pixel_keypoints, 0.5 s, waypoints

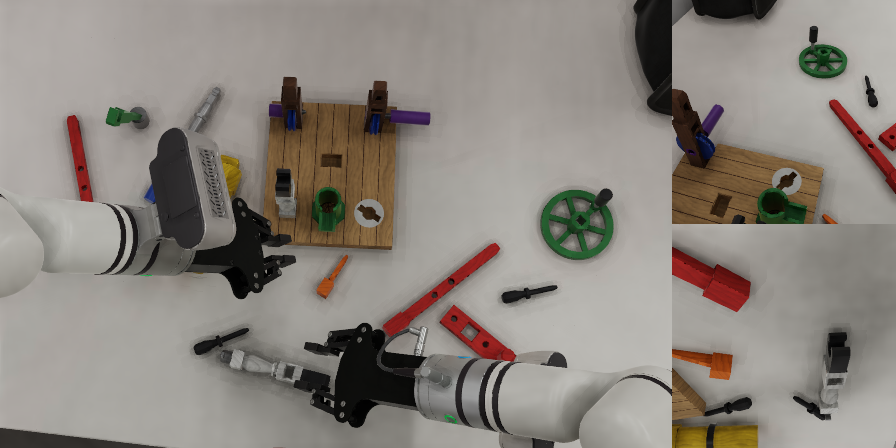R -19 138 903, -74 0 67, -25 93 -28, 31. L -56 26 928, 61 7 79, 22 94 -25, 15. Camera 1018, 0 -28 -96

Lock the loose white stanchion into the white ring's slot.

R578739516487676515472759515 L350538507446575504437519506
